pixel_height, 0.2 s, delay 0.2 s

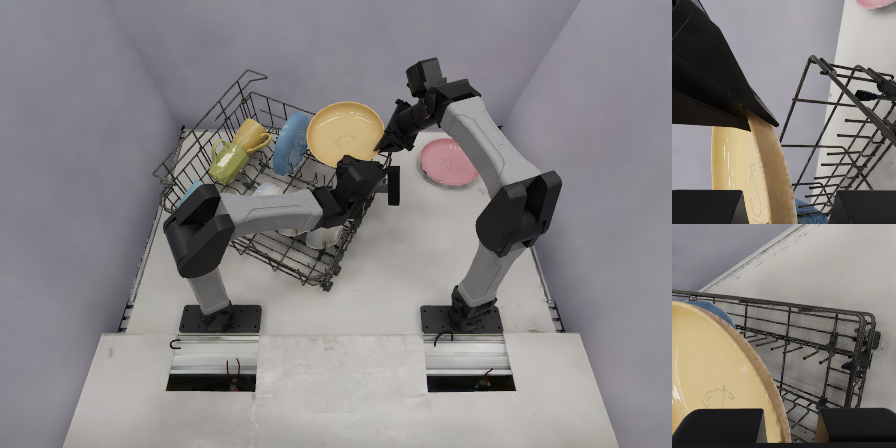R 104 617 560, -43 81 41, 80 55 -25, 5. L 24 641 544, 21 29 93, 13 94 -32, 13. Camera 855, 0 87 49, 100 0 0

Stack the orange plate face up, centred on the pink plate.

R378147245502500501495 L346161215500500500525
